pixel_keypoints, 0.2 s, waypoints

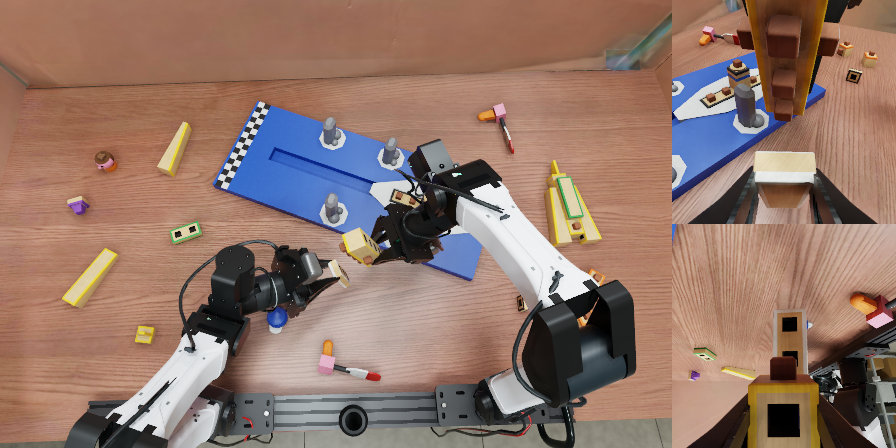R 69 51 779, -62 47 62, 30 88 -37, 32. L -11 86 779, 88 -22 41, 39 84 -38, 31. Camera 909, 0 -36 -93

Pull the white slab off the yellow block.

R594487488539521486547550494 L426604500494588505486561499
